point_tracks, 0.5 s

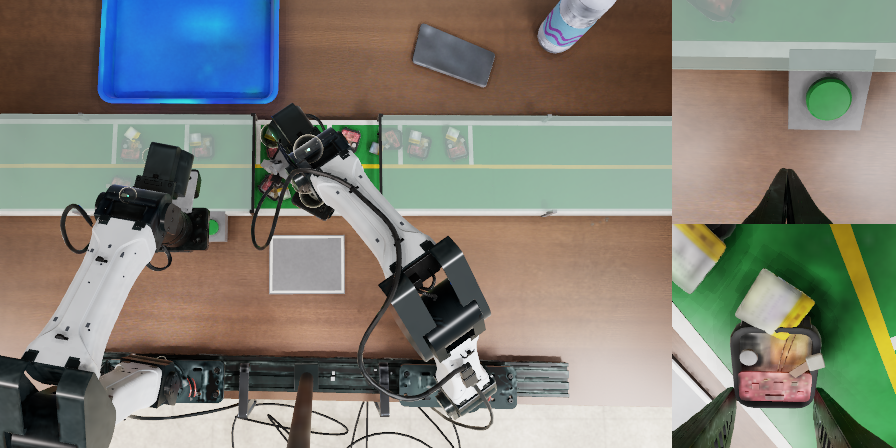R -21 -52 953, 0 14 99, 50 -86 12, 37. L -248 19 906, -3 15 99, 100 1 3, 0. Camera 998, 2 -12 -99
0: (322.3, 179.8, 0.835)
1: (315.9, 208.5, 0.950)
2: (332.0, 181.0, 0.957)
10: (167.7, 225.1, 0.787)
11: (193.8, 235.5, 0.906)
12: (181.7, 235.4, 0.906)

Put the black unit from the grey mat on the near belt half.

0: (323.9, 179.2, 0.842)
1: (318.3, 204.7, 0.958)
2: (331.2, 182.7, 0.963)
10: (167.7, 225.0, 0.787)
11: (193.8, 235.5, 0.906)
12: (181.8, 235.4, 0.906)
